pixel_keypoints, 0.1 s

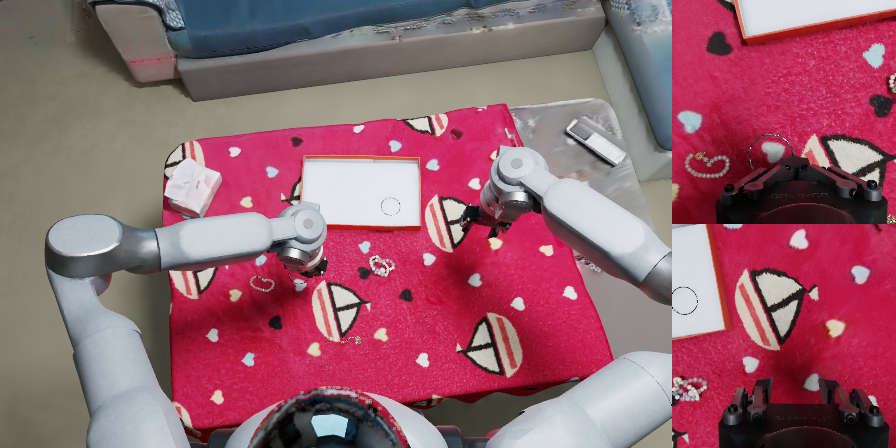R 306 20 1187, 2 34 94, 98 18 -8, 49. L -63 118 1261, 2 34 94, 98 18 -8, 1. Camera 1292, -2 -34 -94

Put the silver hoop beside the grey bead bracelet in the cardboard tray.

R653484500623509500658518500 L470545504477569503472567503
